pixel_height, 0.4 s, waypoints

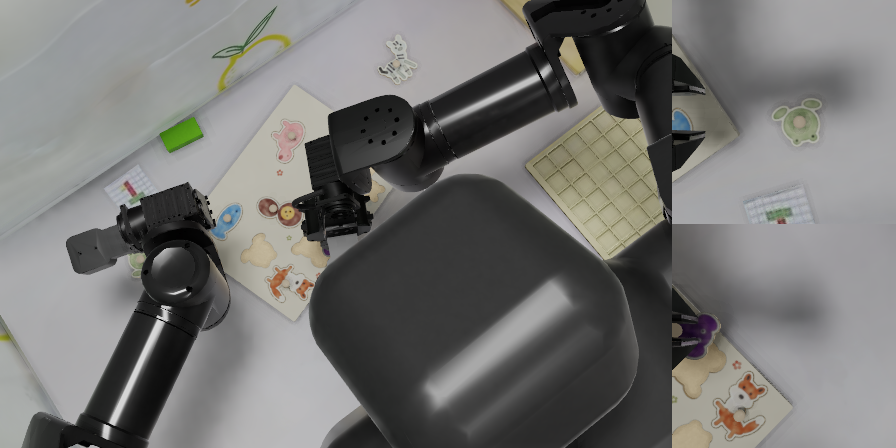R 2 1174 164, 3 98 -20, -99 0 -15, 11. L -204 1174 161, 0 100 0, -33 0 94, 27. Camera 1236, 0 99 16, 100 0 0

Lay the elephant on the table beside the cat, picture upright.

R358206067499550501489 L219233068499549500501
